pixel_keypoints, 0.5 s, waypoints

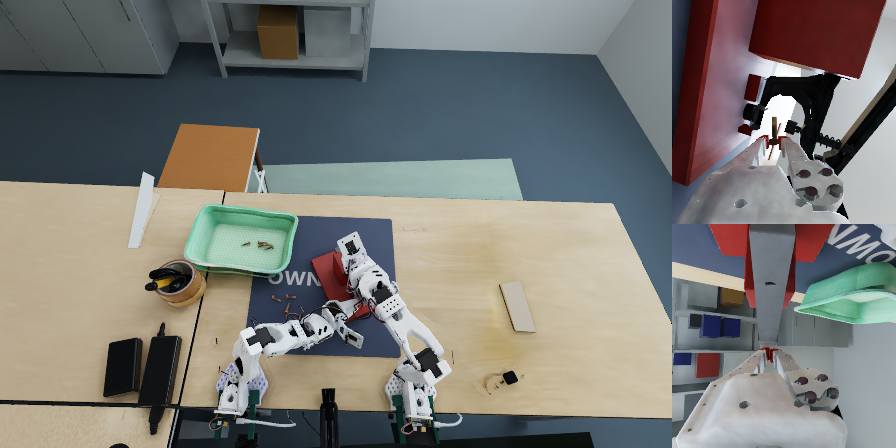R 14 76 799, -45 -43 78, -86 43 -26, 0. L 52 188 837, 83 -32 46, 7 -75 -66, 8. Camera 871, 2 -52 -85

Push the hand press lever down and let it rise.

R533594509511549510503555510 L479650500522612503521620497
